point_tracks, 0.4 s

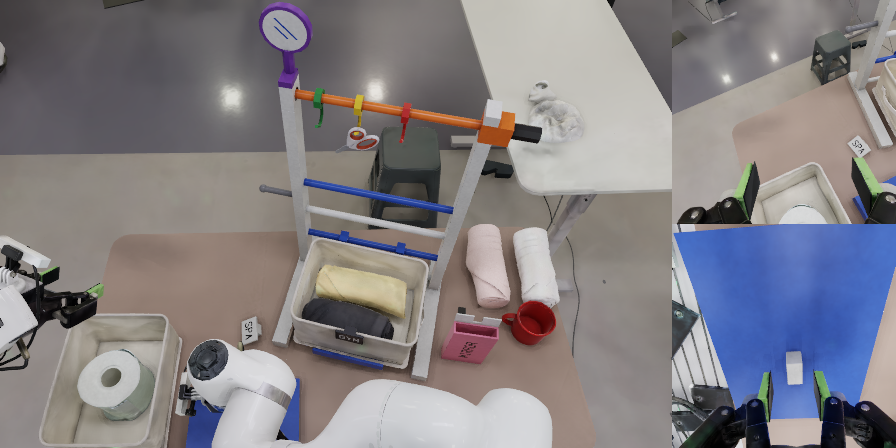R -193 406 1114, 3 55 84, -3 -84 55, 42. L -434 96 871, 26 -28 92, 94 31 -18, 83. Camera 1233, 0 -55 -84
0: (236.4, 396.3, 1.014)
1: (246.0, 426.0, 1.098)
2: (247.9, 396.6, 1.131)
10: (20.8, 311.5, 0.760)
11: (105.7, 290.9, 0.862)
12: (54.1, 271.0, 0.880)

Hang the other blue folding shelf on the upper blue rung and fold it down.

0: (238.1, 398.5, 1.028)
1: (247.4, 427.6, 1.112)
2: (249.3, 398.4, 1.145)
10: (20.9, 311.5, 0.760)
11: (105.8, 291.0, 0.862)
12: (54.3, 271.0, 0.880)
